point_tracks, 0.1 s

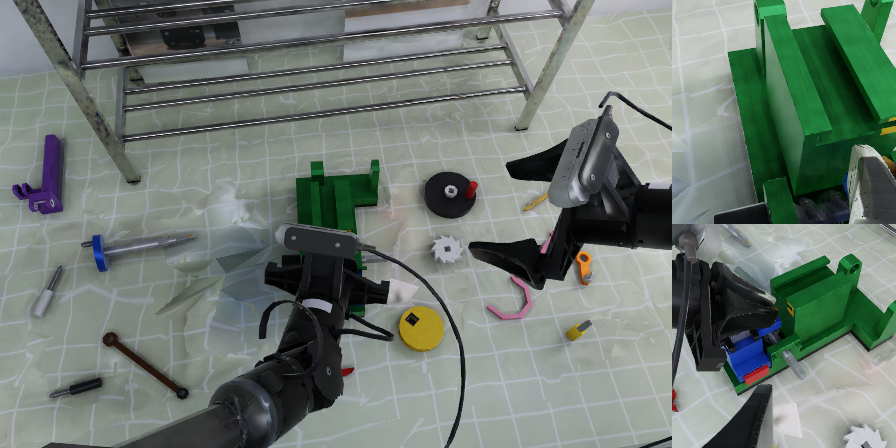R 173 -17 532, -71 -7 70, 47 -79 40, 100. L 0 32 650, 16 -49 86, 98 15 -9, 13. Camera 676, 0 -48 -88
0: (631.6, 215.3, 0.449)
1: (482.0, 255.1, 0.508)
2: (521.6, 165.1, 0.556)
10: (318.6, 309.1, 0.547)
11: (349.2, 251.1, 0.648)
12: (323.2, 246.9, 0.652)

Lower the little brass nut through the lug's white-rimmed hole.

0: (631.7, 215.5, 0.449)
1: (482.1, 255.2, 0.508)
2: (521.6, 165.2, 0.556)
10: (318.0, 310.6, 0.551)
11: (347.3, 252.4, 0.652)
12: (323.6, 248.5, 0.655)
